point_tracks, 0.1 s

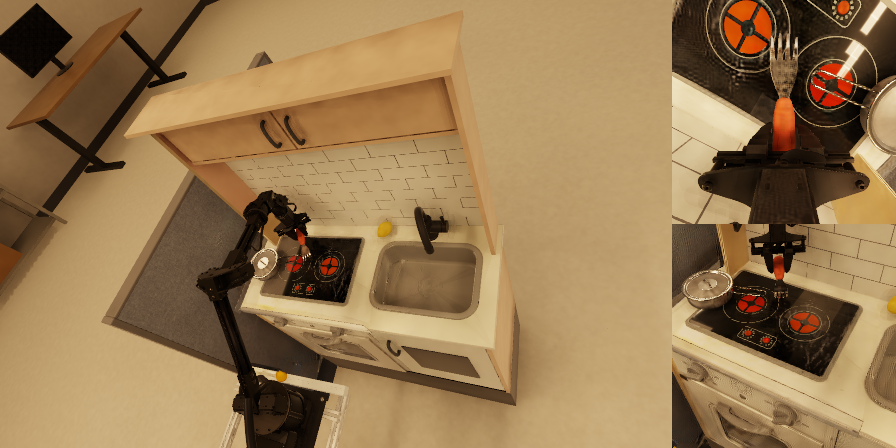R -99 25 1029, 43 54 72, -88 45 18, 23. Camera 844, -43 -53 -73
0: (276.2, 207.9, 0.943)
1: (306.7, 229.6, 1.025)
2: (293.3, 236.5, 1.033)

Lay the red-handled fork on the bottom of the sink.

0: (275.8, 207.6, 0.939)
1: (305.6, 229.3, 1.023)
2: (294.1, 235.3, 1.030)
